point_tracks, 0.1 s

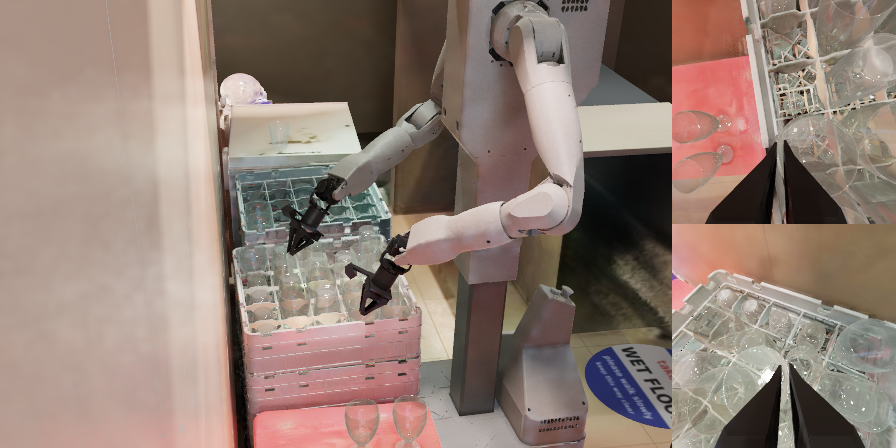R -132 80 2494, -53 84 -12, -61 -29 74, 9. L 76 235 2275, -48 81 34, 0 -39 92, 8. Base. Camera 1381, 0 -89 -45
0: (313.4, 217.0, 2.508)
1: (294.6, 252.2, 2.483)
2: (289.0, 249.2, 2.505)
10: (386.1, 275.7, 2.234)
11: (363.7, 308.0, 2.288)
12: (364.1, 312.9, 2.262)
base: (0.000, 0.000, 0.000)

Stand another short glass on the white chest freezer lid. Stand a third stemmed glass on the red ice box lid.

0: (313.4, 217.0, 2.508)
1: (293.7, 251.7, 2.487)
2: (289.9, 249.6, 2.501)
10: (386.1, 275.7, 2.234)
11: (363.8, 308.6, 2.284)
12: (364.0, 312.2, 2.266)
